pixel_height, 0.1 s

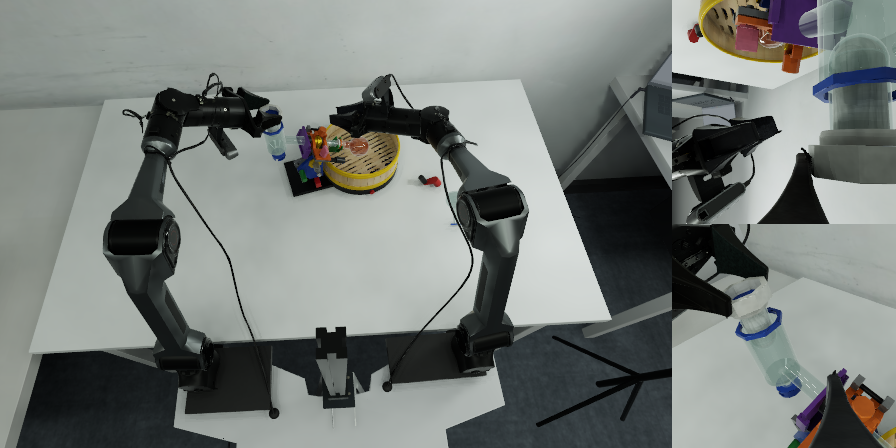R -4 680 637, -91 25 35, 41 29 86, 34. L -157 645 617, 71 51 48, -55 0 83, 52. Camera 924, -1 89 46, 100 1 0

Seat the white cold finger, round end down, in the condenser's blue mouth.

R339115244500500500501 L270114268500498499486
